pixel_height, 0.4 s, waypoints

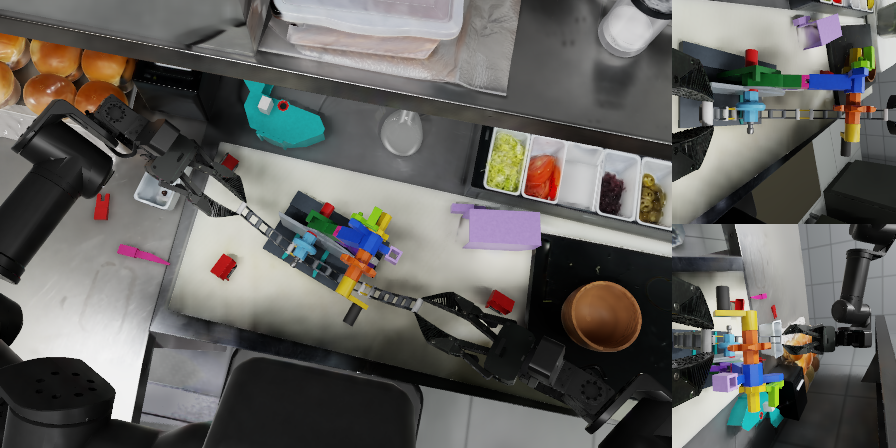R 137 859 75, -82 31 49, 52 0 86, 23. L -175 931 263, 70 58 -41, -51 0 -86, 24. Camera 1110, 0 97 24, 100 0 0

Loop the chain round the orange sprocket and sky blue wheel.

R426303253500500500487 L240202180500500500487
